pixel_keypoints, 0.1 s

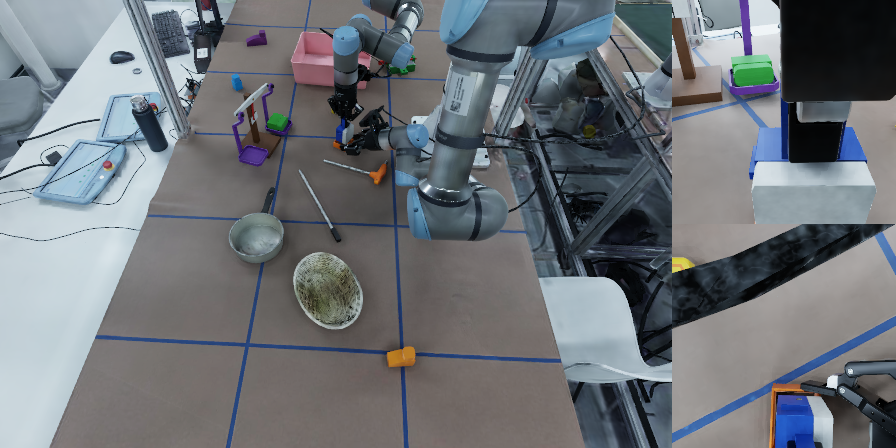R 32 -354 1387, 1 59 81, 84 43 -32, 13. L 41 -297 1452, -71 -7 70, 55 -67 49, 64. Camera 1015, 0 -59 -81

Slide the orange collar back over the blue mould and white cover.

R509306500507348498511351501 L537375499515373493509384506
